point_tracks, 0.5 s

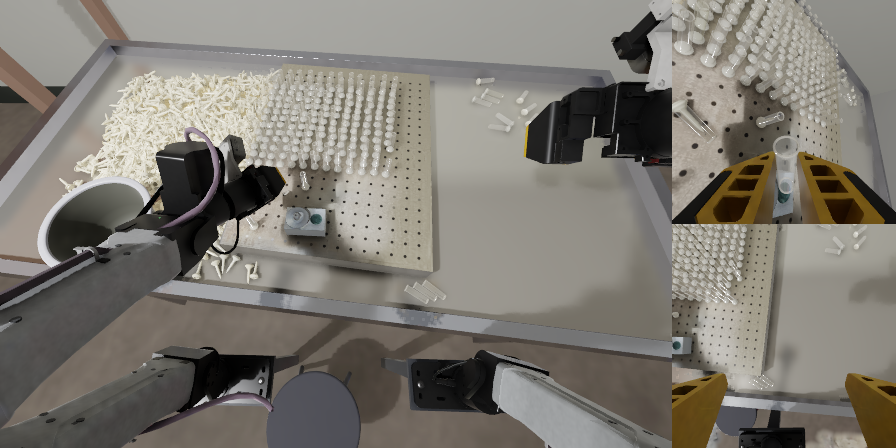R 288 -93 307, 3 -8 100, 100 3 -3, 94. L -122 -87 524, 46 -41 79, 73 -33 -60, 14. Camera 608, -1 -43 -90
0: (734.4, 108.1, 0.188)
1: (532.6, 143.7, 0.309)
2: (632.3, 145.6, 0.306)
10: (227.9, 201.6, 0.430)
11: (280.0, 177.0, 0.514)
12: (270.0, 184.3, 0.534)

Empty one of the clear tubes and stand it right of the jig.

0: (734.7, 108.0, 0.187)
1: (532.6, 143.5, 0.308)
2: (632.4, 145.5, 0.305)
10: (281.4, 212.0, 0.445)
11: (322.0, 182.0, 0.525)
12: (310.7, 183.5, 0.540)
